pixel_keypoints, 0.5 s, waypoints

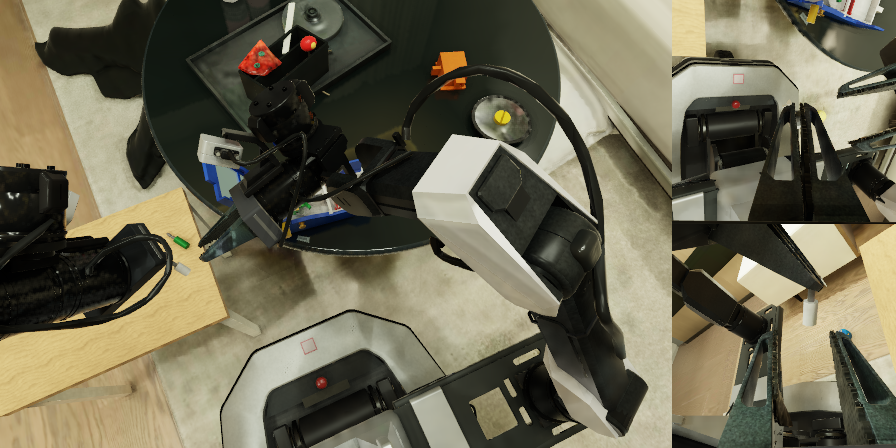R -151 29 486, -77 63 -5, -36 -37 85, 28. L -199 45 475, 29 -6 96, 75 -61 -27, 4. Camera 742, 0 -34 -94

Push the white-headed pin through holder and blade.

R447454505370559510367535503 L235593480335553486325568484
